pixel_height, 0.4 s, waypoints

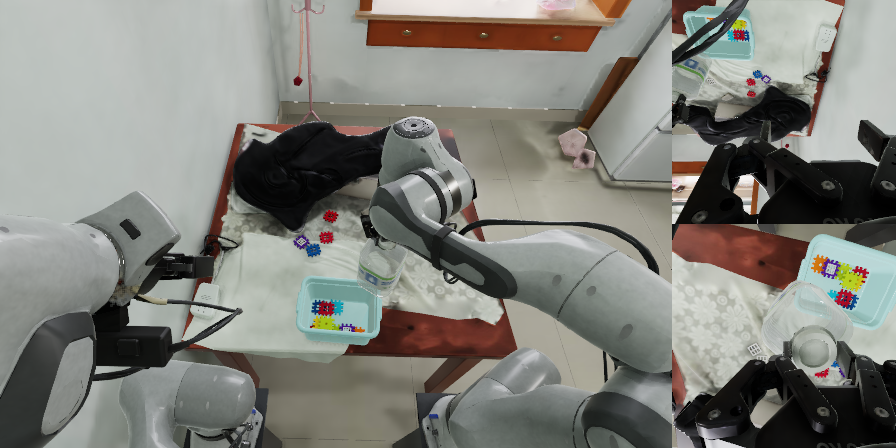R 135 755 482, 0 100 -1, -99 0 -16, 49. L -232 494 268, 1 87 50, -100 0 2, 87. Camera 1118, 1 82 57, 100 -2 0

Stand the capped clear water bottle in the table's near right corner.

R446253345501500500460 L174264624500500500500
